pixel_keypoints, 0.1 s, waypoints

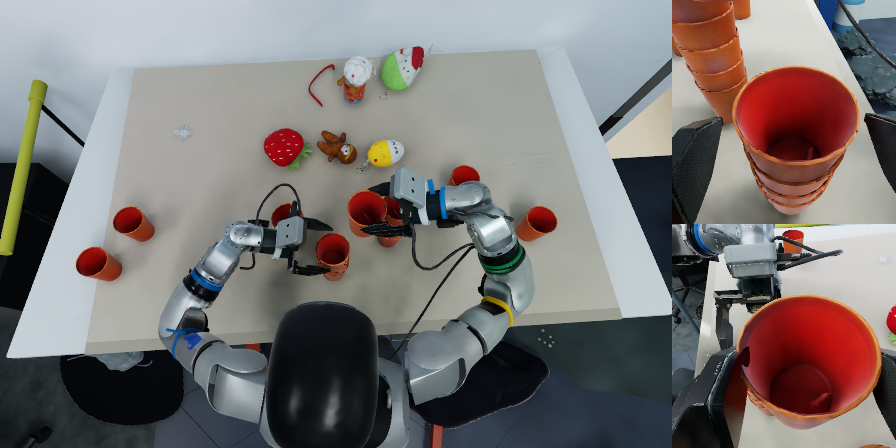R 56 -23 663, -90 7 42, 10 -92 37, 66. L -19 50 752, 93 15 33, -2 93 -36, 81. Camera 872, 0 -38 -93

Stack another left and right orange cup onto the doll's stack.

R575495508507536510510477504 L408520475469573474472495478
